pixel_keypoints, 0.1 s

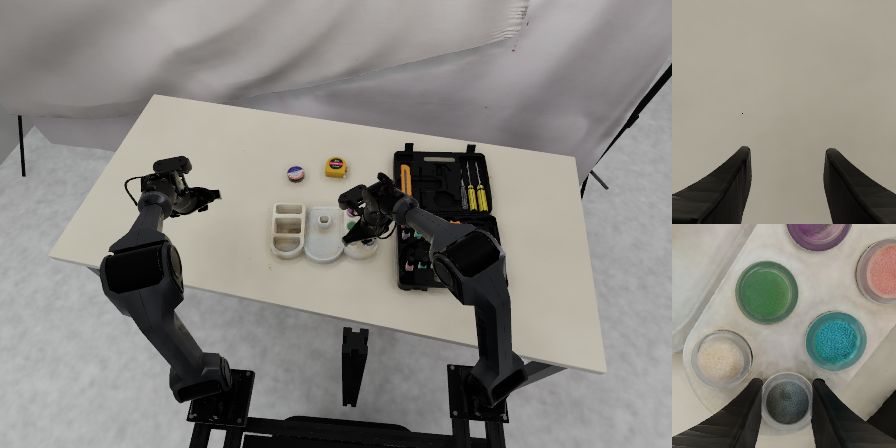R 84 34 1032, -4 42 91, 84 -47 26, 26. L -358 -41 994, -8 17 98, 97 -22 11, 39. Camera 962, -2 -51 -86

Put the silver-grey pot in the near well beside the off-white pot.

R538489500523528498541511502 L344459500371471500345479499
